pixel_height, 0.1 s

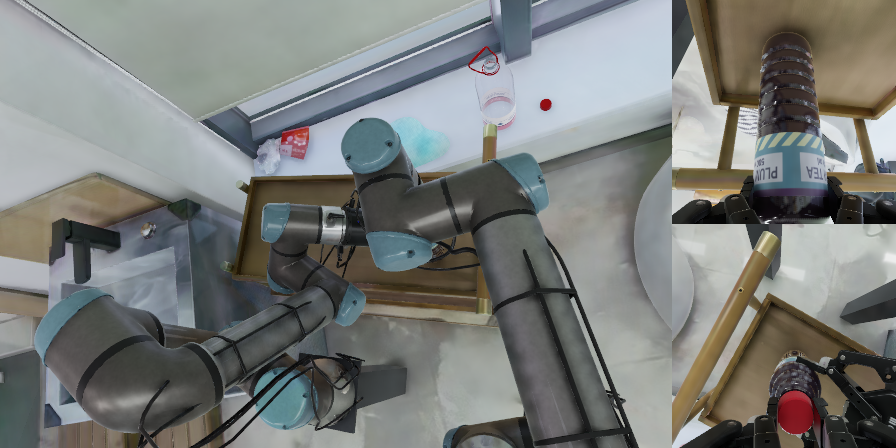R -168 834 247, -2 100 -4, -92 -3 -38, 31. L -175 915 242, 83 56 1, -4 5 100, 60. Camera 1347, -36 89 27, 93 37 0

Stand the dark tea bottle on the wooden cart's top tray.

R418217513500500500469 L423231432500500500528
